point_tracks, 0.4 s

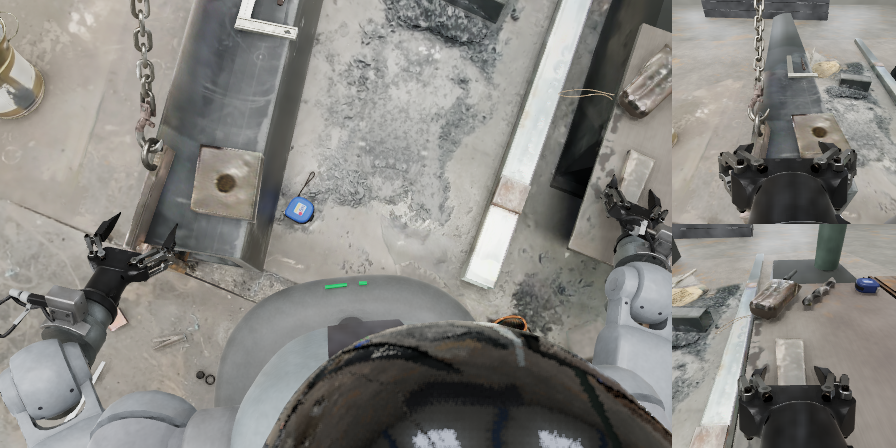R 580 -76 1029, 34 -63 70, 91 40 -8, 73. L -312 -6 870, 17 -68 71, 98 19 -5, 97. Camera 1240, 0 -19 -98
0: (635.7, 223.6, 0.944)
1: (609.5, 175.9, 1.032)
2: (654.6, 194.7, 1.025)
10: (113.4, 275.0, 0.785)
11: (181.6, 227.3, 0.867)
12: (114.1, 213.8, 0.873)

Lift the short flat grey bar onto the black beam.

0: (635.1, 222.2, 0.951)
1: (609.2, 175.1, 1.039)
2: (653.7, 193.7, 1.032)
